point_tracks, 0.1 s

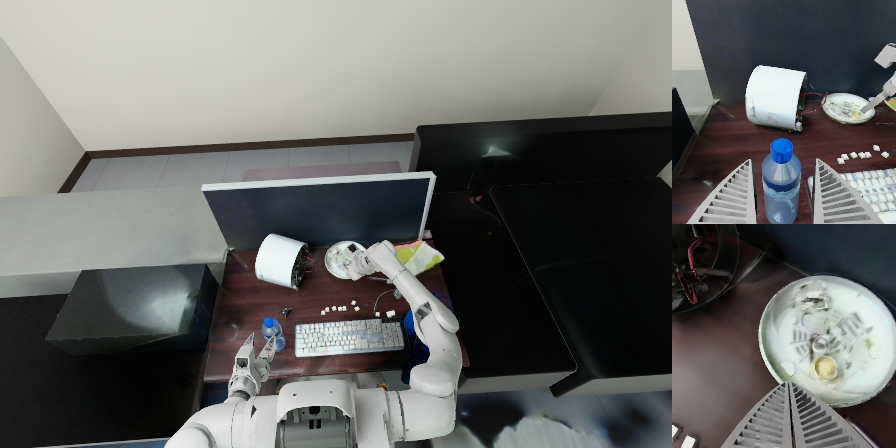R 58 215 1458, -25 31 92, 77 -51 38, 0. L -242 379 1106, 4 -34 94, 100 1 -4, 60. Camera 1339, -3 -65 -76
0: (357.9, 268.0, 1.348)
1: (347.6, 274.5, 1.454)
2: (351.0, 271.9, 1.462)
10: (253.1, 364.6, 0.993)
11: (275.1, 338.3, 1.104)
12: (251.2, 337.8, 1.108)

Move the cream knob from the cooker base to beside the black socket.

0: (358.6, 267.9, 1.351)
1: (344.6, 277.0, 1.449)
2: (355.0, 269.5, 1.472)
10: (253.1, 364.6, 0.993)
11: (275.3, 338.3, 1.104)
12: (250.9, 337.8, 1.108)
